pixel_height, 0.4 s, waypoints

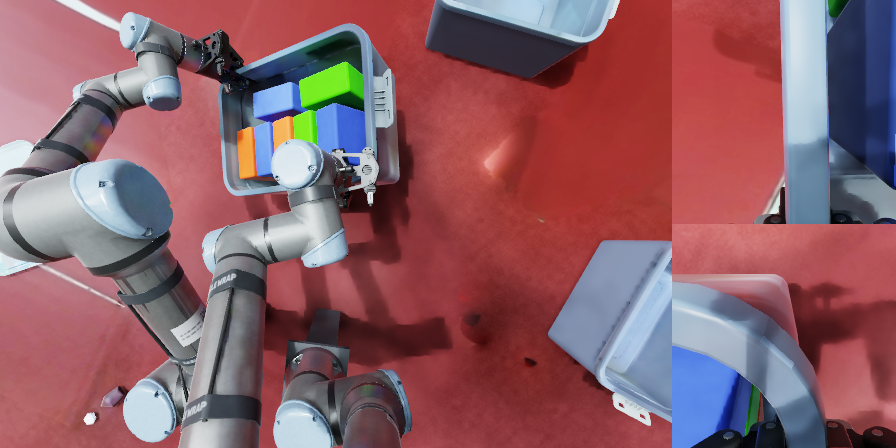R -9 750 76, 24 97 1, 7 0 -100, 16. L -301 905 396, 55 84 3, 6 -1 -100, 17. Camera 1190, -6 100 -4, 100 6 0

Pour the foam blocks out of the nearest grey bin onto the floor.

R351169466501490490484 L246079287502489491483
